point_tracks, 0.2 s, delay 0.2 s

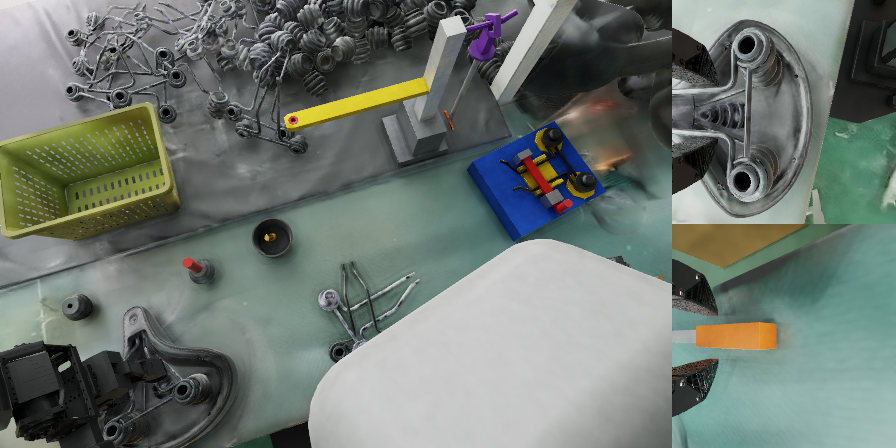R 494 131 874, 46 19 87, -17 -94 29, 44. L -310 261 727, 10 34 93, -86 50 -9, 49. Camera 894, 0 -29 -96
0: (592.1, 287.2, 0.769)
1: (595.0, 307.4, 0.864)
2: (584.1, 275.2, 0.883)
10: (101.0, 384.5, 0.615)
11: (125.7, 396.1, 0.724)
12: (163.8, 373.7, 0.730)

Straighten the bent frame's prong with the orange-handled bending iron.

0: (592.9, 288.2, 0.772)
1: (595.9, 308.5, 0.867)
2: (585.2, 276.1, 0.885)
10: (96.1, 398.2, 0.588)
11: (134.6, 401.7, 0.699)
12: (149.8, 392.7, 0.701)
